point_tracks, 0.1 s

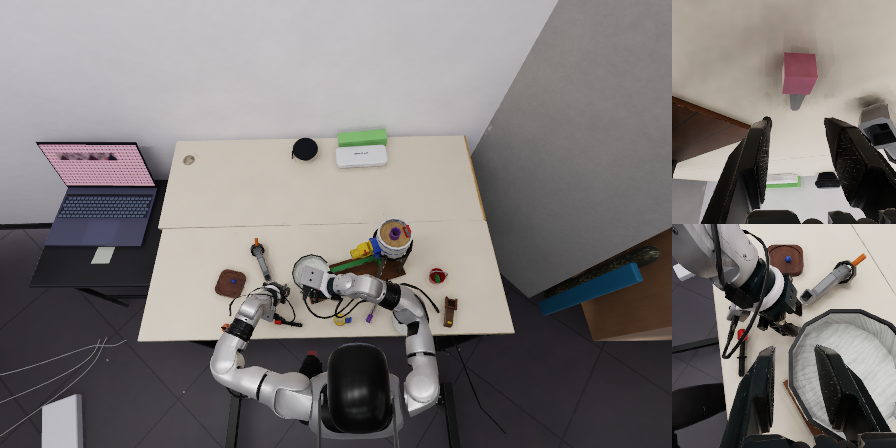R -89 178 958, -75 12 65, 22 -88 42, 29. L -176 208 1105, 19 -5 98, -93 -34 16, 39. Camera 1116, -1 -44 -90
0: (336.4, 286.4, 0.880)
1: (302.5, 295.0, 0.948)
2: (306.9, 278.3, 0.968)
10: (268.2, 297.2, 0.988)
11: (274.4, 284.1, 1.110)
12: (290.5, 290.7, 1.100)

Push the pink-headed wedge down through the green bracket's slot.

0: (336.3, 286.5, 0.880)
1: (302.4, 295.3, 0.947)
2: (307.0, 278.1, 0.968)
10: (269.2, 297.7, 0.999)
11: (275.3, 284.9, 1.121)
12: (291.4, 291.4, 1.111)
